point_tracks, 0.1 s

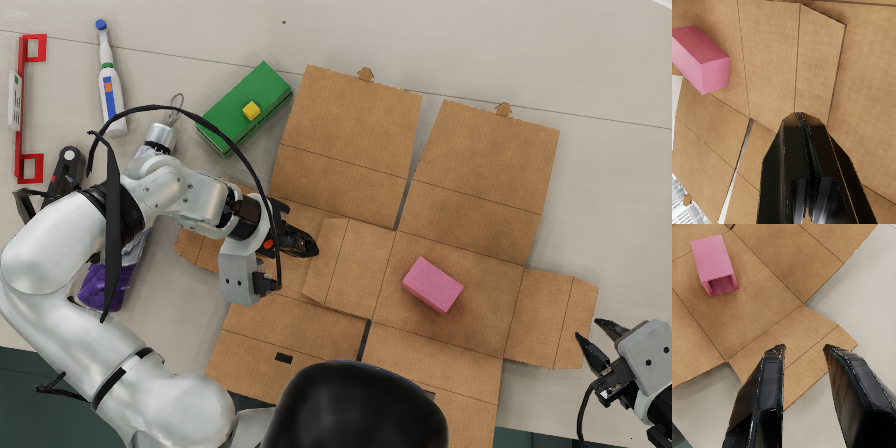R 268 115 805, -41 -50 76, 83 -55 10, 23. L -29 30 896, 65 34 68, -71 -4 70, 0. Camera 922, 0 -22 -98
0: (681.5, 413.5, 0.713)
1: (577.8, 346.2, 0.803)
2: (611.0, 323.0, 0.807)
10: (233.7, 214.3, 0.814)
11: (304.6, 249.4, 0.903)
12: (316.5, 250.6, 0.889)

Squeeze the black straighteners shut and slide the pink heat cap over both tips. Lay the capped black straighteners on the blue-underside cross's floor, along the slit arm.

0: (637.4, 388.7, 0.728)
1: (531.4, 339.4, 0.818)
2: (570.7, 305.7, 0.825)
10: (233.6, 214.2, 0.814)
11: (304.6, 249.5, 0.903)
12: (316.5, 250.6, 0.889)
